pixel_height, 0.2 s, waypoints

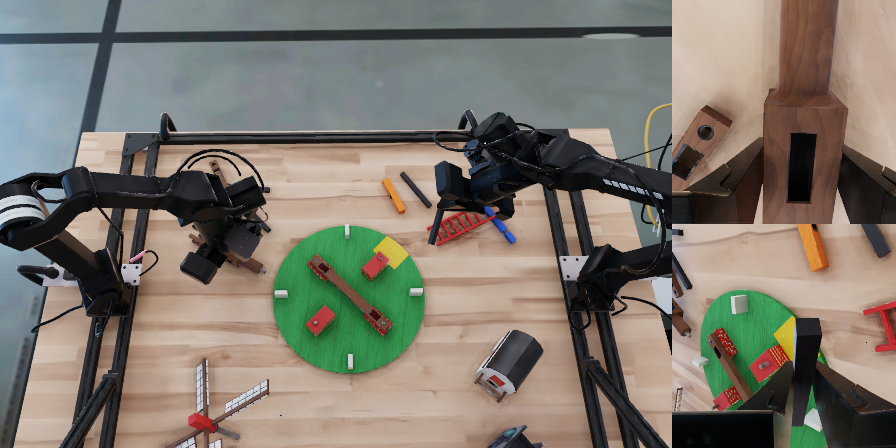R 200 886 439, -62 79 1, 79 62 2, 9. L -226 996 395, 3 100 -1, -47 0 -88, 34. Camera 1022, 0 91 41, 100 1 0

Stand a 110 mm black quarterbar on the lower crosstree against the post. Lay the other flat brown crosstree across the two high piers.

R449216151524478504491 L228250025500499500466
